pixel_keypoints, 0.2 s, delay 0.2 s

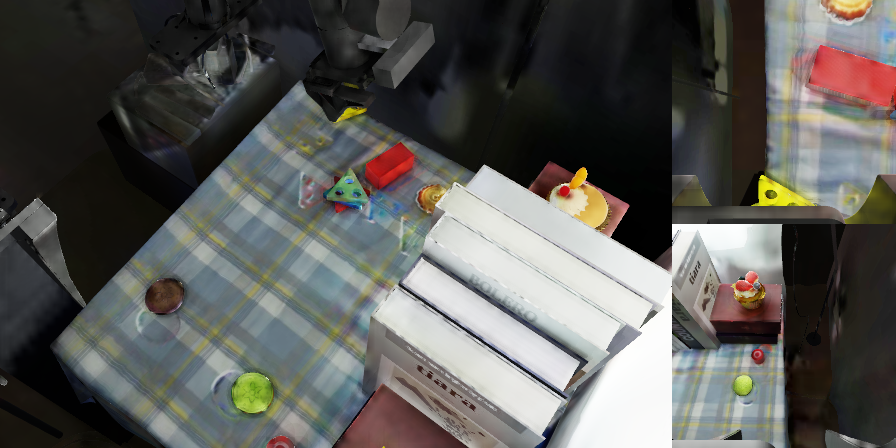R -229 82 469, 61 72 33, -60 70 -40, 73. L 7 -169 866, 26 63 73, -57 71 -41, 42. Camera 678, 0 -51 -86

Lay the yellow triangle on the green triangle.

R104492500247595500151735500 L481209404494351411520317406
